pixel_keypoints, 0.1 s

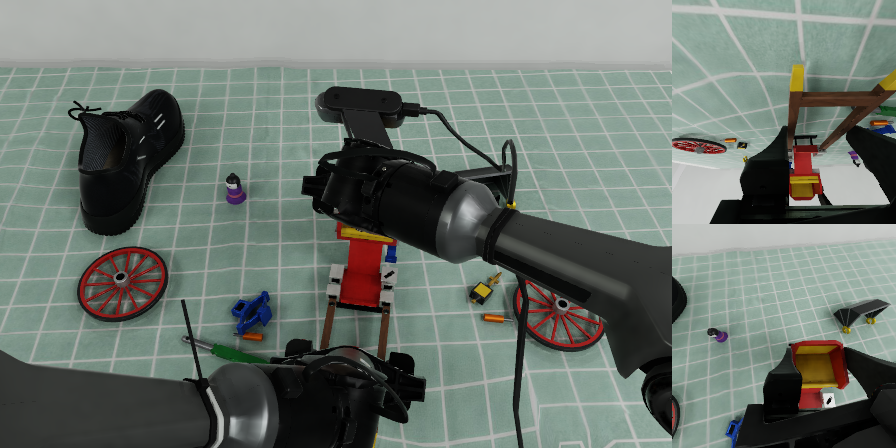R 43 -34 632, 9 -2 100, 99 13 -8, 72. L 17 154 564, 8 13 99, -99 -12 9, 72. Camera 577, 1 -63 -77

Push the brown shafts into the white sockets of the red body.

R533450500514453497557462502 L509741503491707499538717506
